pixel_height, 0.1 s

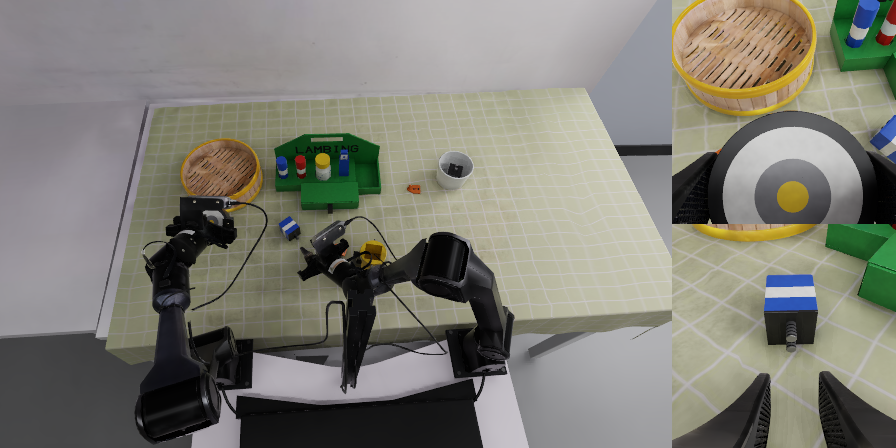R -68 950 455, -56 50 66, 76 0 64, 25. L -277 805 452, 5 67 74, 100 0 -7, 76. Camera 991, 0 88 48, 100 0 0

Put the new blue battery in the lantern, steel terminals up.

R305244033500501500511 L213221186500500500459
